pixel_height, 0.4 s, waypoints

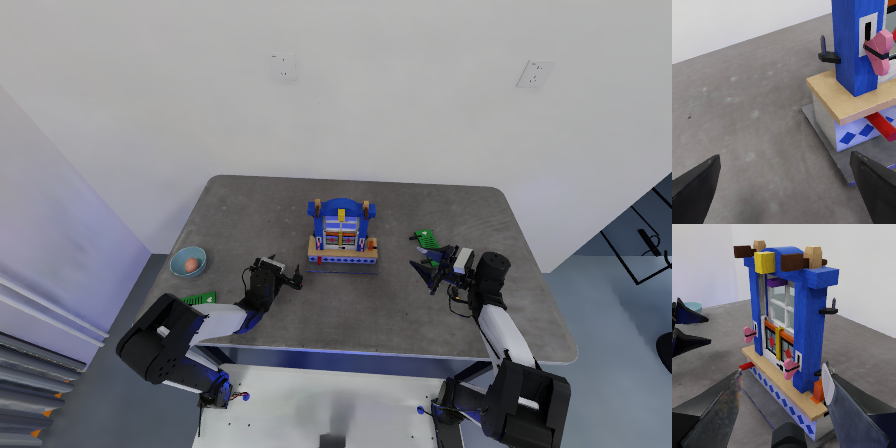R 232 647 419, -80 13 58, 59 3 81, 49. L -155 780 479, 22 35 91, 93 20 -30, 81. Camera 890, 1 77 64, 100 -1 0

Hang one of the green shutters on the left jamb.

R417257243500500500501 L256275087461530530501
